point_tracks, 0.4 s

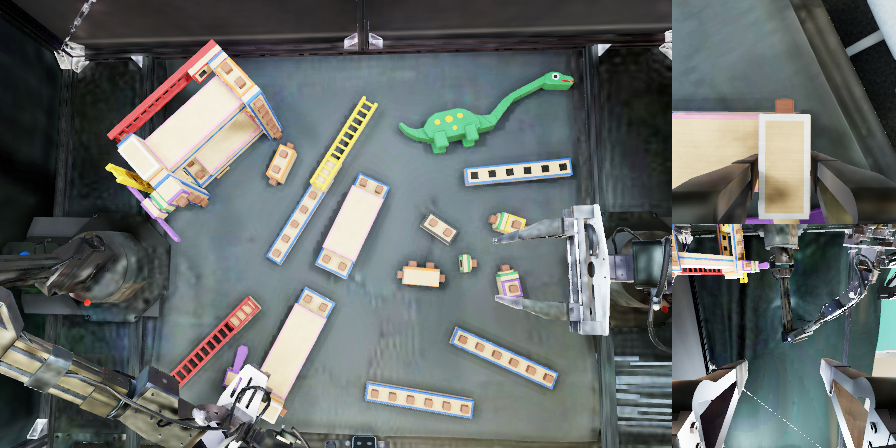R 204 54 549, -100 0 7, -1 99 -14, 61. L -131 310 792, 28 22 93, -46 88 -7, 31. Camera 862, -6 -10 -99
0: (608.1, 269.6, 0.540)
1: (503.4, 235.8, 0.555)
2: (506.3, 303.0, 0.543)
10: (225.8, 413.6, 0.680)
11: (253.9, 415.2, 0.790)
12: (267.7, 388.6, 0.794)

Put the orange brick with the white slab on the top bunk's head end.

0: (608.1, 269.6, 0.540)
1: (503.4, 235.8, 0.555)
2: (506.4, 303.0, 0.543)
10: (221.0, 407.2, 0.699)
11: (254.2, 398.6, 0.811)
12: (259.4, 388.6, 0.812)
